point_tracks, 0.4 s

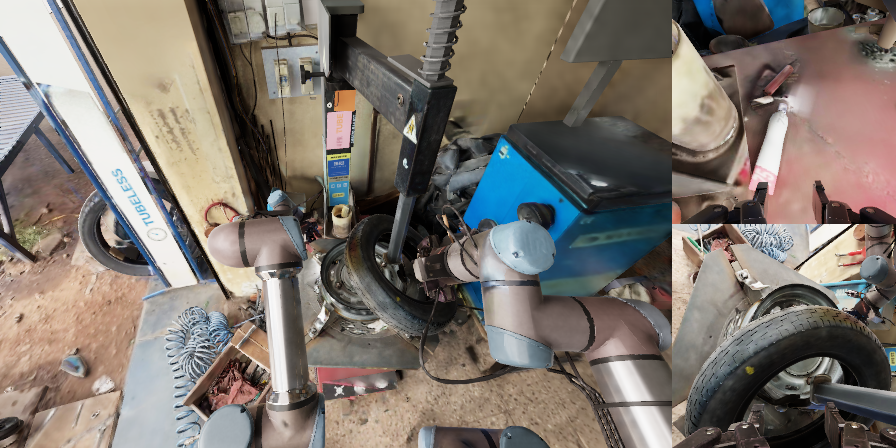R 203 116 681, -19 28 94, -17 -95 25, 52. L -83 74 1333, 50 58 64, -10 78 -62, 39. Camera 1627, 0 -69 -72
0: (449.0, 265.2, 0.568)
1: (424.3, 287.4, 0.673)
2: (417.0, 257.7, 0.690)
10: (303.5, 225.1, 1.256)
11: (317.3, 245.0, 1.315)
12: (319.1, 234.8, 1.351)

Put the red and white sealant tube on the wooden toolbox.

0: (449.0, 265.3, 0.569)
1: (424.4, 287.5, 0.673)
2: (417.0, 257.7, 0.690)
10: (321.5, 228.8, 1.298)
11: (333.4, 248.4, 1.357)
12: (335.1, 238.4, 1.393)
